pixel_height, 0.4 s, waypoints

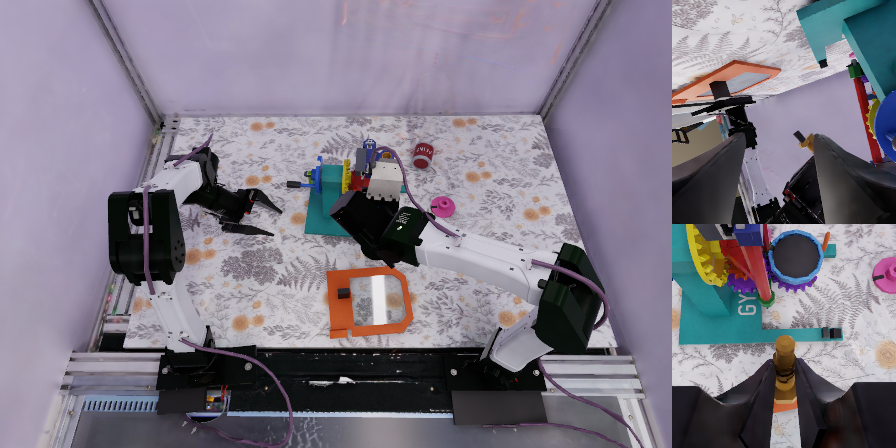R 75 766 481, 9 52 85, 99 1 -11, 16. L -163 855 515, 68 73 0, 32 -29 90, 50. Camera 965, -1 86 51, 100 1 0

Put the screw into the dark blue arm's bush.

R345199213524507522484 L273219136475492478501
